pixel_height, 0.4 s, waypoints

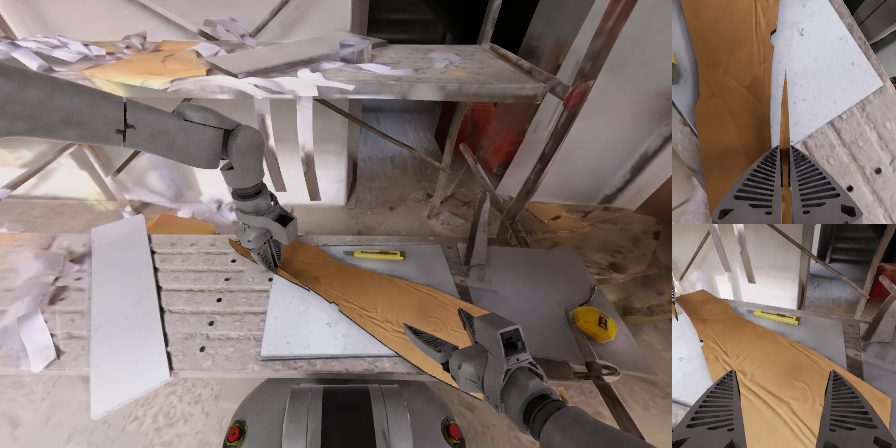R 213 554 264, -22 58 78, 96 0 27, 119. L -155 560 410, 4 100 -3, -53 0 -85, 9. Base. Camera 630, 0 71 71, 100 0 0

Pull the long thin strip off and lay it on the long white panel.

R435320078500500500499 L252270067499508500495
